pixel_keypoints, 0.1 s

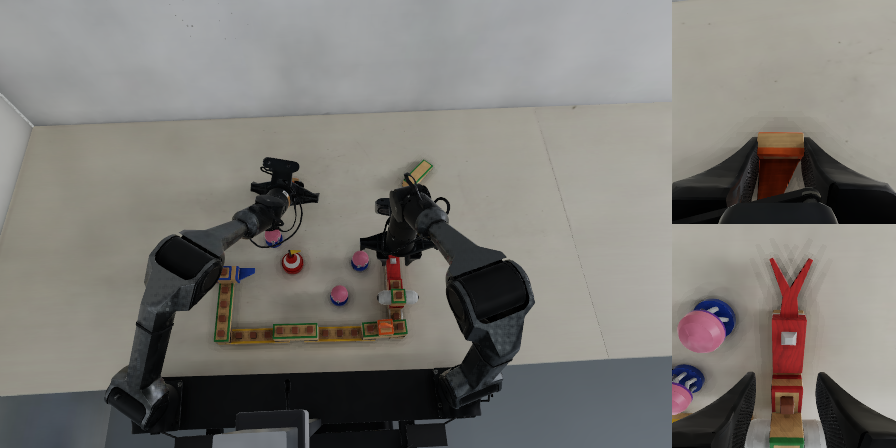R 133 78 978, 0 54 84, 100 -1 1, 45. L -113 -101 1119, 13 -35 93, 98 18 -7, 31. Camera 1013, 1 -40 -92

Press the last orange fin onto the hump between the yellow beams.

R567507492545551493576550493 L445462500460442501452439499
